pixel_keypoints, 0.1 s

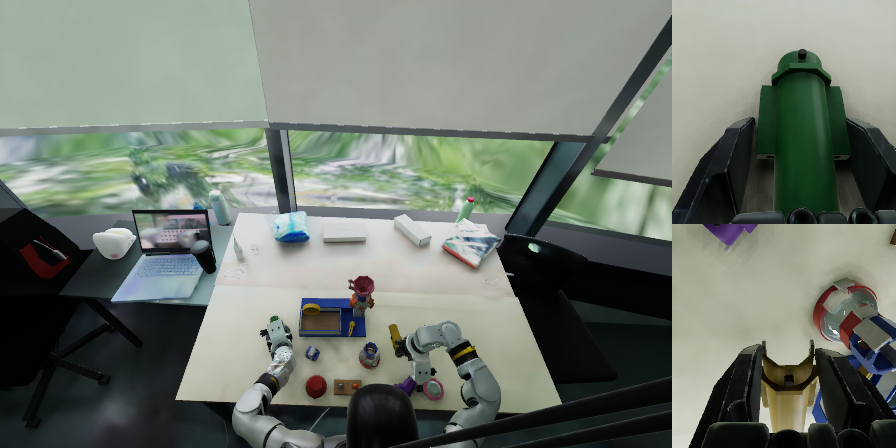R 201 391 913, -27 58 76, -96 -11 -25, 29. L -204 367 1048, -33 -22 92, 92 -28 26, 48. Camera 1016, 0 -70 -71

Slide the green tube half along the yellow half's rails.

R590670494567690482561688489 L448688500445654495438658505
